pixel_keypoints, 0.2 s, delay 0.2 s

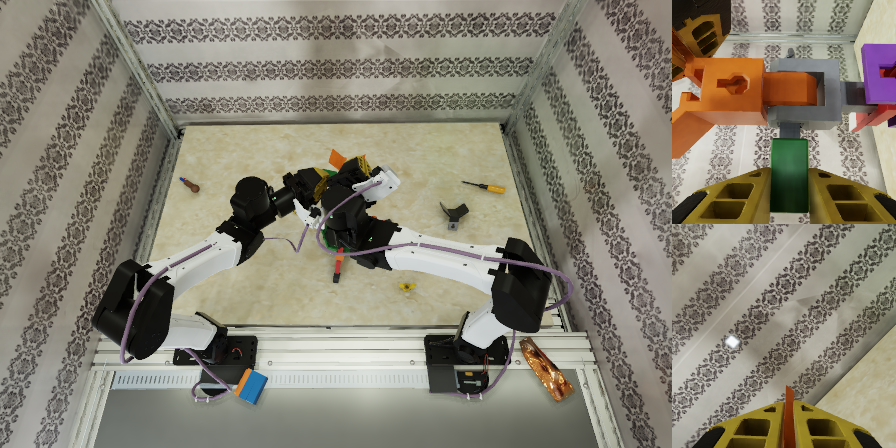R 50 -128 783, 24 -84 49, 67 51 55, 4. L -32 -104 844, 81 -51 30, 1 51 86, 19. Camera 966, -2 -49 -87

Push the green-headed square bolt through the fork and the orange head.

R510480499520407502525414498 L445473497490438488489430507
